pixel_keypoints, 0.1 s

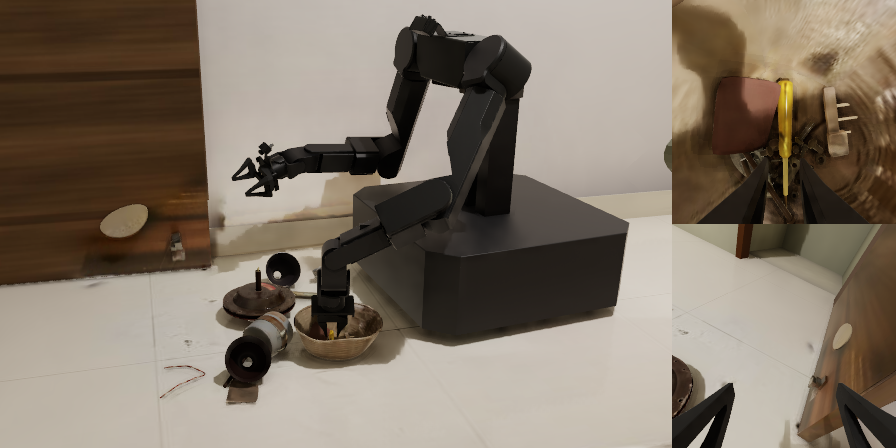R -268 -111 2074, -83 43 -35, -55 -57 61, 79. L -10 263 1773, -3 82 57, 100 1 4, 24. Camera 902, 0 -94 -34

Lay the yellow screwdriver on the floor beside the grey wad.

R443417500416457499398428501 L498609504508664504487664504
